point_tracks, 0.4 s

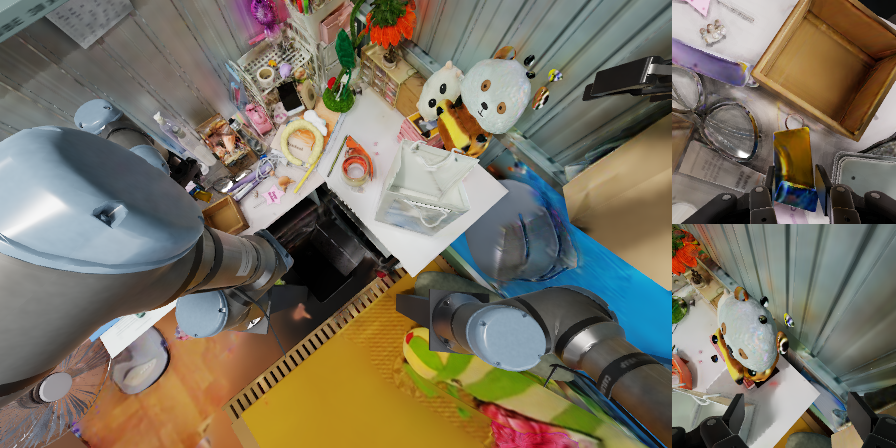R 405 -187 363, 8 -26 96, 100 6 -7, 87. L -423 -96 770, 10 35 93, -44 85 -27, 38. Camera 735, -6 -23 -97
0: (740.8, 65.1, 0.247)
1: (579.1, 92.7, 0.366)
2: (659.5, 94.8, 0.359)
10: (168.8, 170.9, 0.659)
11: (191.3, 200.2, 0.763)
12: (202.6, 184.7, 0.778)

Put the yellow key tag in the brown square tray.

10: (184.7, 191.2, 0.609)
11: (201.9, 212.1, 0.719)
12: (208.5, 208.5, 0.724)
